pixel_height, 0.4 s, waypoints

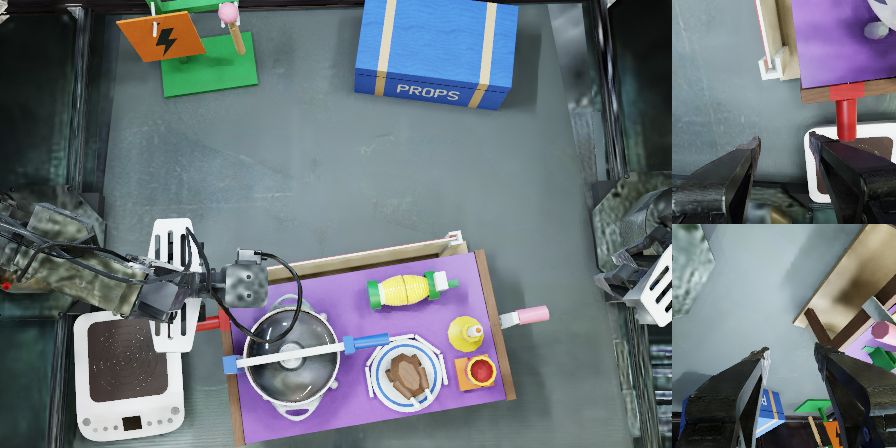R 334 762 105, -34 94 4, -72 -23 -66, 34. L -193 796 96, 7 99 13, 2 13 -99, 38. Camera 949, -1 98 21, 100 1 0

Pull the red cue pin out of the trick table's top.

R593283155517468492501 L183326155487487477501
